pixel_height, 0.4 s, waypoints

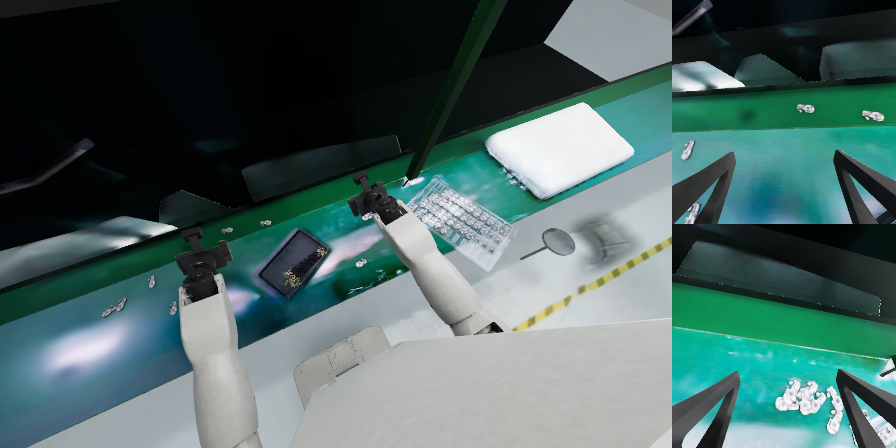R 107 720 496, -26 65 72, 85 -19 48, 89. L -395 706 274, -40 60 69, 90 14 41, 89. Base. Head -25 62. Camera 875, 2 89 46, 100 -2 0

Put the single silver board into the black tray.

R362208136490471469498 L206249170500500500499 B500500500 E500500
